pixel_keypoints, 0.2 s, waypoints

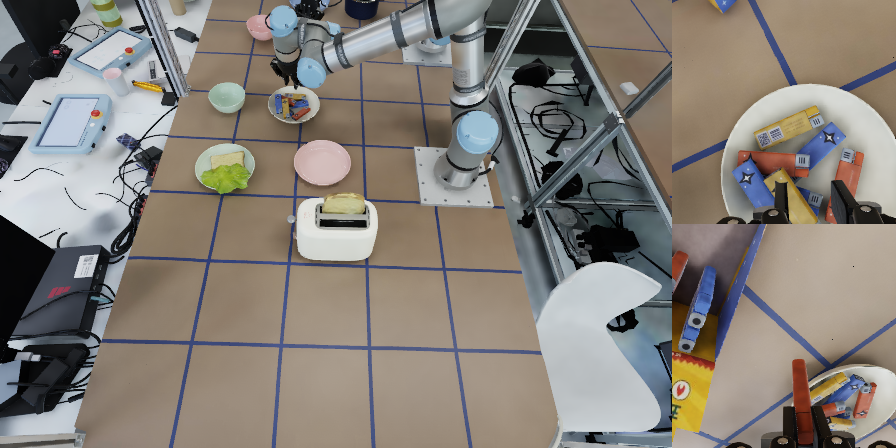R -115 -729 1349, -21 82 53, 76 48 -43, 12. L -158 -501 1260, -5 16 99, 91 42 -3, 32. Camera 999, 5 -49 -87

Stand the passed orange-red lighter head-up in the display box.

R477158504469209508472212512 L451259505462299501447287504
